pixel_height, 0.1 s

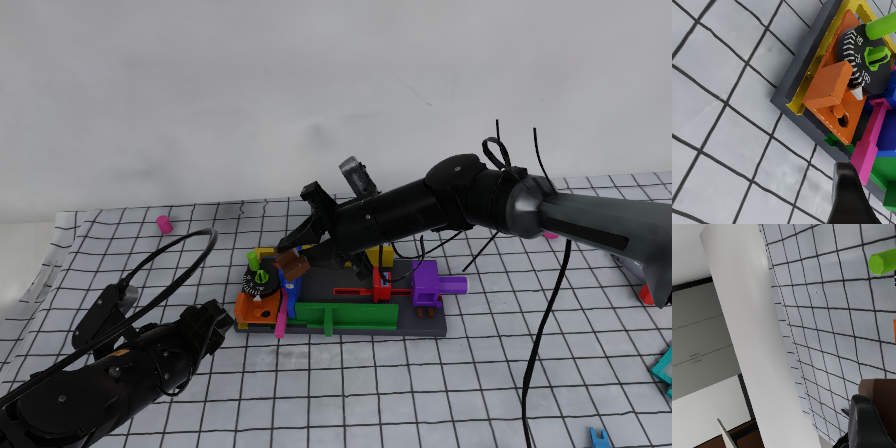R -69 412 348, -87 49 7, 47 85 -23, 22. L -167 450 253, 24 66 71, 68 -64 37, 36. Camera 577, -3 72 69, 100 4 0

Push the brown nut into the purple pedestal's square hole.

R280261172492499507478 L215328136507485485499
